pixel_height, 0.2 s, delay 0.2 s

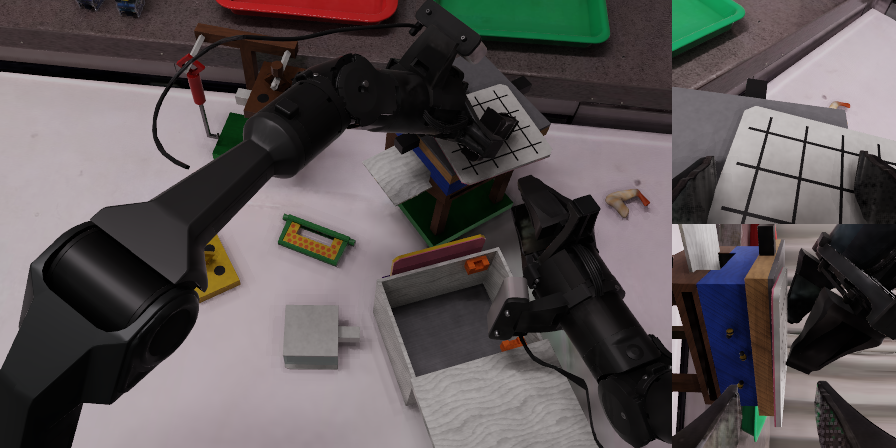R 191 566 365, -33 9 94, -2 -100 9, 39. L 158 556 477, 73 55 40, 56 -14 -82, 74. Camera 752, 0 86 51, 100 0 0

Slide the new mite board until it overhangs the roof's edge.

R524196184500499500501 L483103204499501501501
